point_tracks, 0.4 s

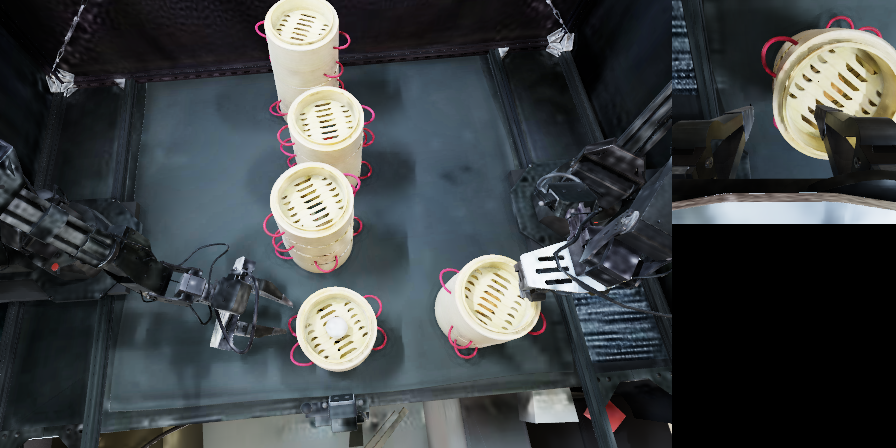R 304 94 604, -2 38 93, -100 7 -5, 50. L -93 163 725, 85 35 39, 21 -91 36, 38. Camera 778, -2 -37 -93
0: (591.6, 264.7, 0.493)
1: (566.3, 286.3, 0.606)
2: (519.9, 289.9, 0.603)
10: (217.7, 297.3, 0.678)
11: (287.4, 300.6, 0.735)
12: (279.0, 333.1, 0.715)

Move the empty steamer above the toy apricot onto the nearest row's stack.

0: (585.3, 268.1, 0.507)
1: (555.9, 289.1, 0.619)
2: (522.0, 291.6, 0.617)
10: (223.8, 298.5, 0.685)
11: (294.1, 295.3, 0.746)
12: (282.5, 340.6, 0.717)
